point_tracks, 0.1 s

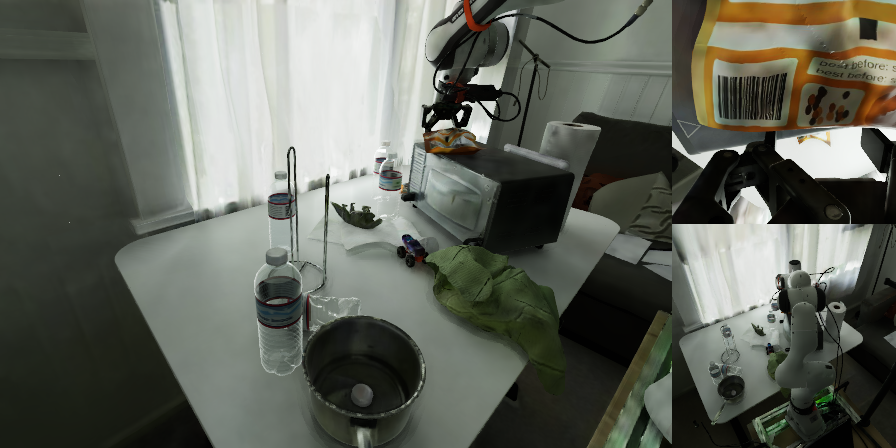R 313 -257 985, -1 77 63, -100 3 -6, 71. Camera 419, 3 -89 -45
0: (449.0, 98.2, 0.909)
1: (454.5, 138.4, 0.988)
2: (425.0, 139.0, 0.982)

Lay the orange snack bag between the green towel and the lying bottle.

0: (453.3, 98.0, 0.874)
1: (453.8, 139.7, 0.960)
2: (426.5, 140.7, 0.935)
